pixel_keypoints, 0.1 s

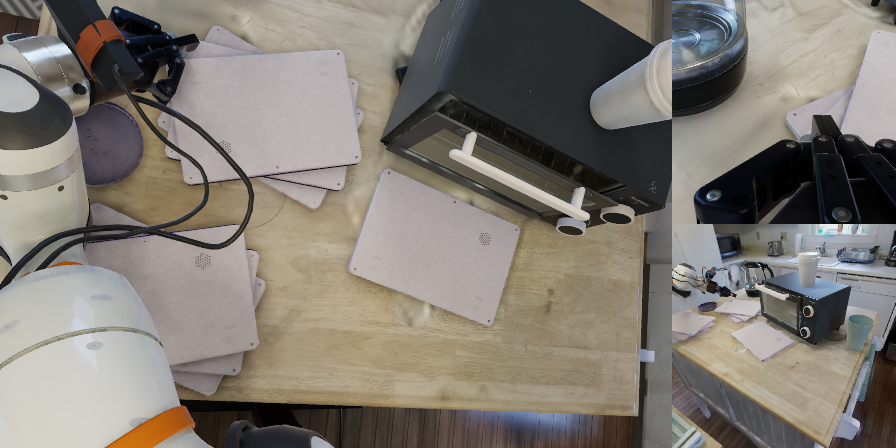R -198 -242 672, 60 -45 66, 54 84 8, 2. Camera 735, 26 -8 -96

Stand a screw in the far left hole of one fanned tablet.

R277257518350214514358230514
